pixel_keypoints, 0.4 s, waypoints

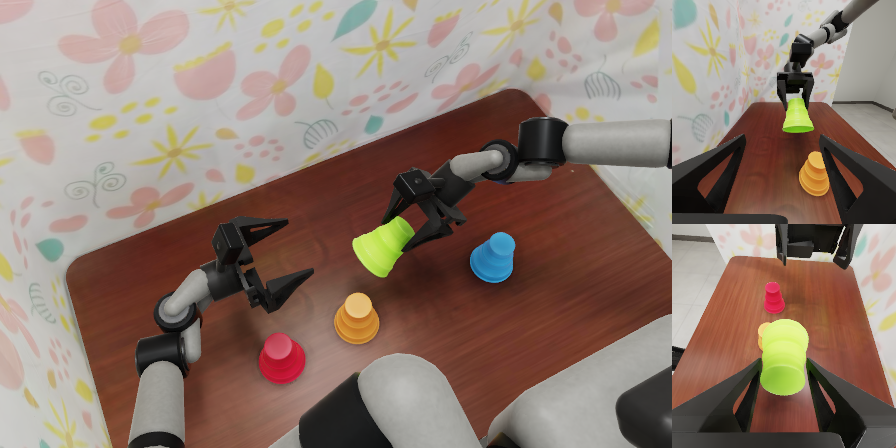R 97 13 906, -65 65 38, -52 -75 41, 54. L -63 36 866, 90 -38 22, 44 78 -44, 89. Camera 969, 0 -50 -87

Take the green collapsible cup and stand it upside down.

R623461474601559522576512517 L381587499472585499441494502
